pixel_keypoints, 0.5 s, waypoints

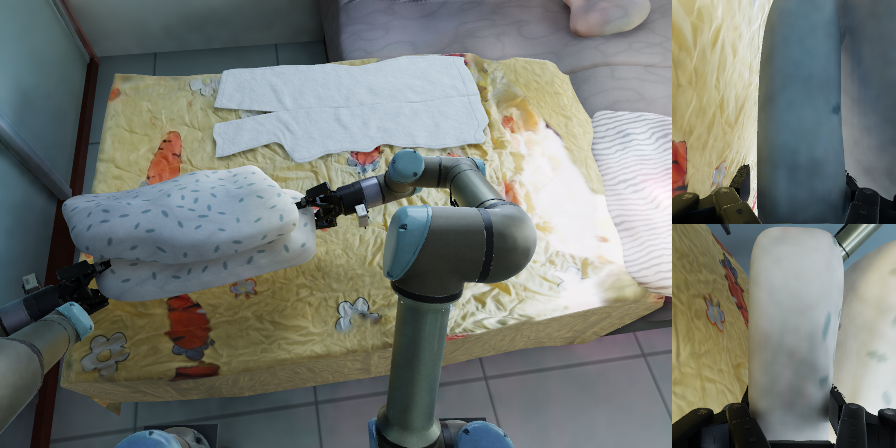R -98 -22 1148, -95 29 -10, -12 -65 -75, 57. L -479 110 1009, 78 -42 47, 6 -70 -71, 69. Camera 1125, 3 -46 -89

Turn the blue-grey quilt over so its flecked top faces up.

R506467496464496502460485524 L230610535284565546288581521
